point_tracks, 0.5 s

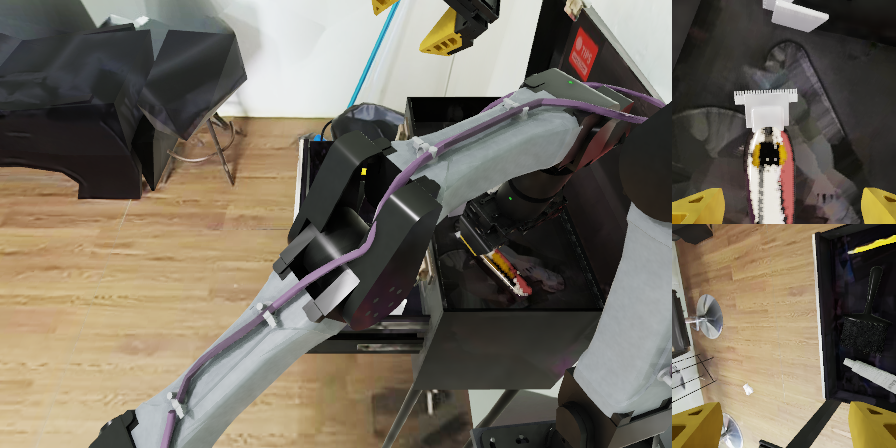R 78 -224 492, -54 28 79, 81 43 40, 60. L 230 8 626, 3 43 90, 87 -46 19, 64. Camera 563, 0 -62 -78
0: (494.6, -63.2, 0.396)
1: (378.0, 0.2, 0.476)
2: (431.9, 44.0, 0.508)
10: (529.5, 186.6, 0.518)
11: (521.8, 216.4, 0.634)
12: (474.6, 243.4, 0.618)

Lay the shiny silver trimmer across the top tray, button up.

0: (494.7, -63.4, 0.396)
1: (378.4, 0.4, 0.476)
2: (431.6, 43.6, 0.507)
10: (520.3, 208.5, 0.552)
11: (509.6, 237.0, 0.669)
12: (466.1, 261.5, 0.647)
